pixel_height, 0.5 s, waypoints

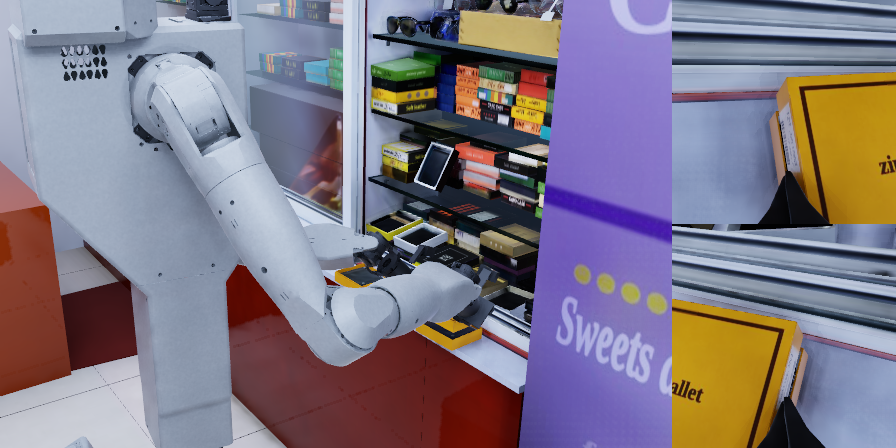R 314 814 1586, 27 72 63, 76 24 -60, 0. L 224 820 1695, 67 73 16, 46 -23 -86, 0. Base. Camera 883, 0 34 94, 100 0 0

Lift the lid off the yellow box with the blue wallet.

R468319069501498502500 L429301067497502499500 B500500500
